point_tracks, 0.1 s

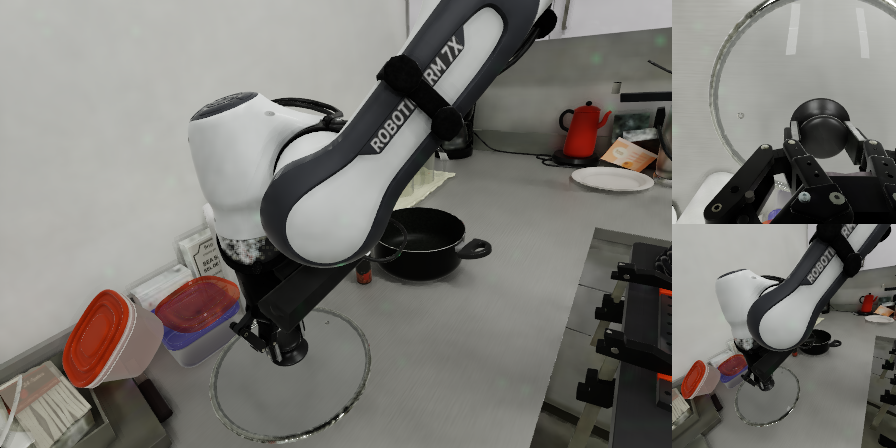R -73 174 501, 10 84 53, -62 47 -63, 44. Camera 549, -11 -88 -46
0: (269.8, 280.1, 0.438)
1: (301.5, 326.9, 0.521)
2: (270.7, 357.1, 0.481)

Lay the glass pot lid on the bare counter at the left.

0: (249.0, 298.3, 0.425)
1: (276.2, 351.1, 0.498)
2: (264.1, 363.0, 0.484)
